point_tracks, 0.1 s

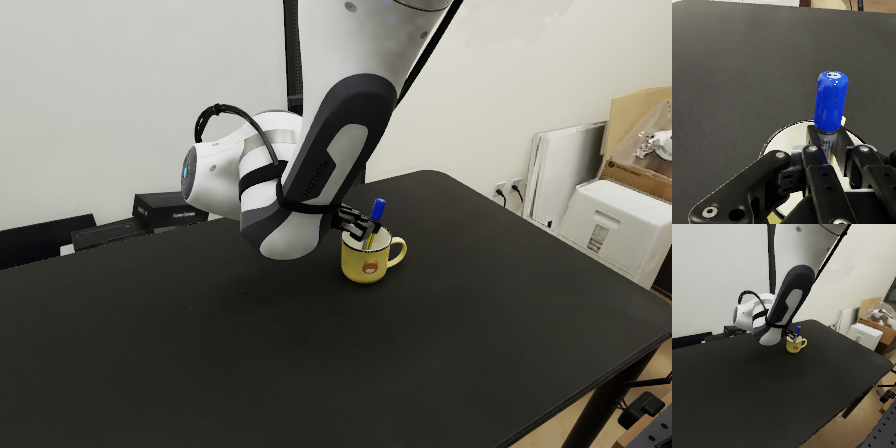R 64 2 727, 73 18 66, 54 45 -71, 16. Camera 504, 2 -84 -54
0: (321.5, 211.8, 0.648)
1: (365.1, 220.6, 0.740)
2: (377.1, 229.6, 0.714)

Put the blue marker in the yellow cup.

0: (319.5, 219.5, 0.655)
1: (364.6, 230.3, 0.742)
2: (371.1, 235.6, 0.728)
